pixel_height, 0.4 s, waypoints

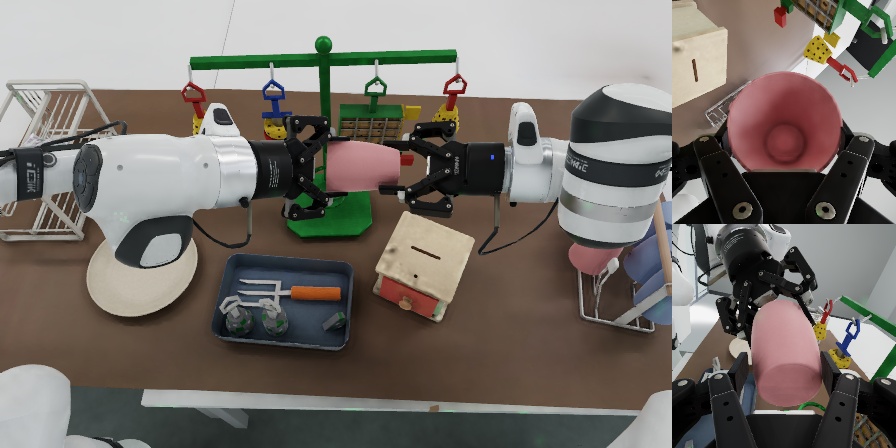R 70 509 410, -97 16 16, 12 -23 96, 69. L 10 516 418, 77 48 43, 5 -71 71, 77. Camera 856, 0 85 52, 100 0 0

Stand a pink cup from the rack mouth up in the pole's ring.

R384168345500499499515 L344166339500500500460
